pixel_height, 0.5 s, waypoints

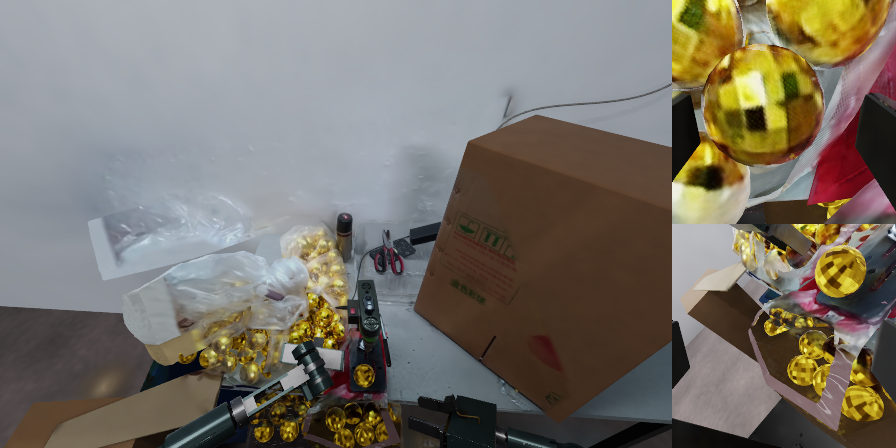R 193 762 237, -87 34 37, 50 56 66, 80. L -49 829 385, 6 93 35, 99 -1 -14, 67. Base. Camera 891, 0 64 77, 100 0 0

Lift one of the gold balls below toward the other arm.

R420413129500500500500 L318362052500500501499 B500500500
